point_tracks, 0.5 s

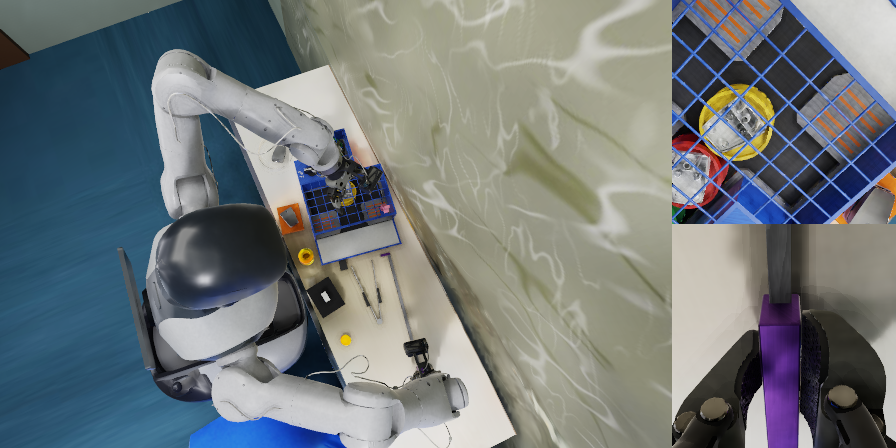R 267 466 1270, -4 12 99, 97 -22 7, 17. L 47 -86 1173, 43 46 78, -49 84 -23, 120. Camera 1360, 1 -25 -97
0: (432.0, 383.4, 1.151)
1: (415.6, 374.5, 1.269)
2: (427.1, 371.5, 1.271)
10: (334.2, 170.8, 1.080)
11: (340.7, 214.4, 1.157)
12: (363.7, 174.4, 1.189)

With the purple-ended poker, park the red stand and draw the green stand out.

0: (432.0, 383.3, 1.150)
1: (418.3, 373.7, 1.269)
2: (424.4, 372.2, 1.270)
10: (338.9, 141.4, 1.072)
11: (350.2, 185.7, 1.151)
12: (366.0, 143.1, 1.184)
